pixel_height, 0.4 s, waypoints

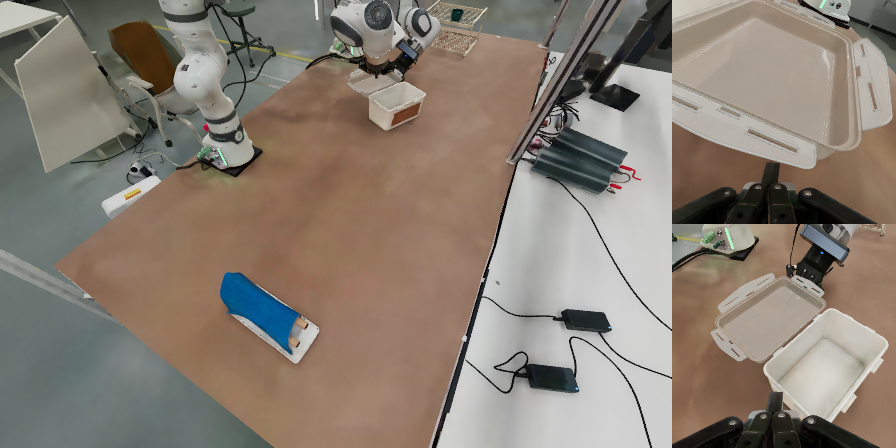R 138 520 1069, 13 74 66, 98 0 -19, 1. L 223 727 1401, -70 54 -47, -70 -37 62, 0. Camera 773, -2 81 59, 100 3 0

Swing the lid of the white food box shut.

R379076240502499500499 L383078078501500499500
